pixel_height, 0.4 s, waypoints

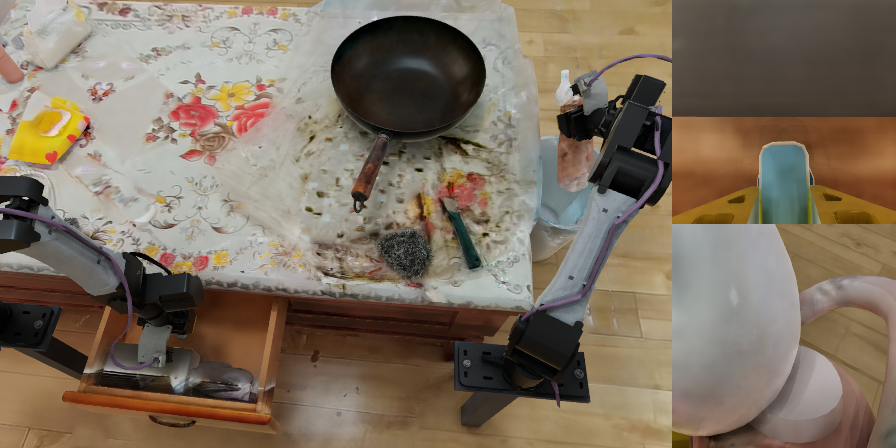R 484 886 780, -23 58 78, 92 -12 37, 34. L -364 981 337, 8 100 4, -99 7 11, 17. Camera 1309, -4 87 50, 100 5 0

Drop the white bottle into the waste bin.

R556139334499500507466 L174326323500499506483
